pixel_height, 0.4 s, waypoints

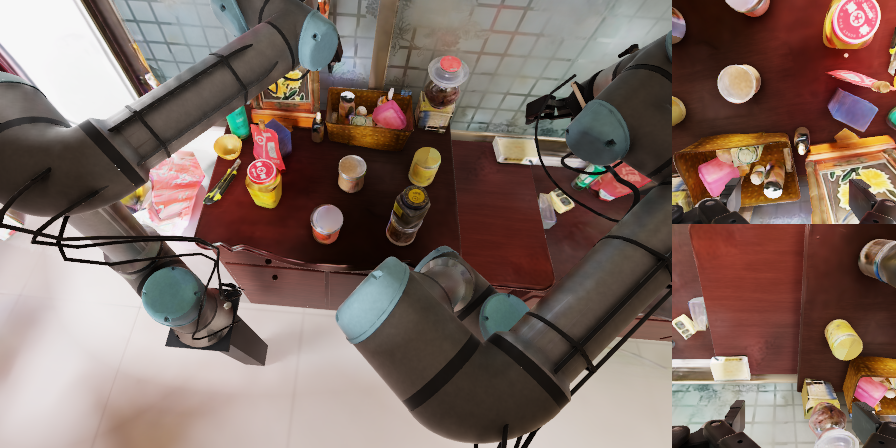R 449 540 521, 2 88 47, -100 -2 8, 87. L -44 585 728, 11 97 22, -96 5 26, 87. Camera 957, 2 89 46, 100 -2 0

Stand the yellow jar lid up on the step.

L382098279487510506500
